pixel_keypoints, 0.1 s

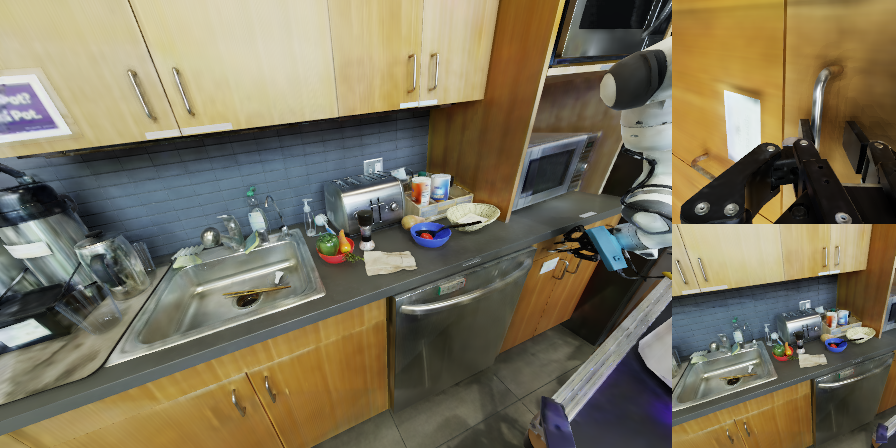R 885 89 831, -18 27 95, -28 -94 21, 29. Camera 600, -12 -90 -43

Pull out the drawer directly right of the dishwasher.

R763528509725544508720531506
